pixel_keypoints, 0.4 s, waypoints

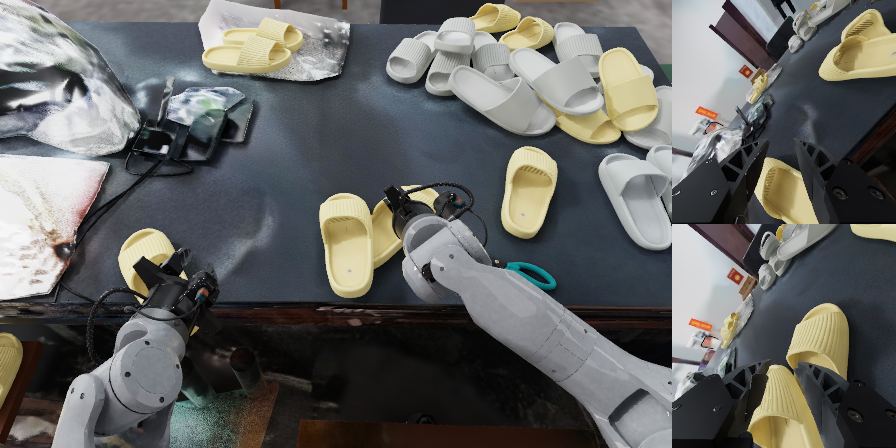R 114 -34 839, -12 -35 93, 59 73 35, 34. L -217 59 714, 6 -48 87, 63 70 34, 30. Camera 771, 0 -59 -81

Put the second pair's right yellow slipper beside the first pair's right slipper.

R527530467505474470524510473 L271653432325588444297552439
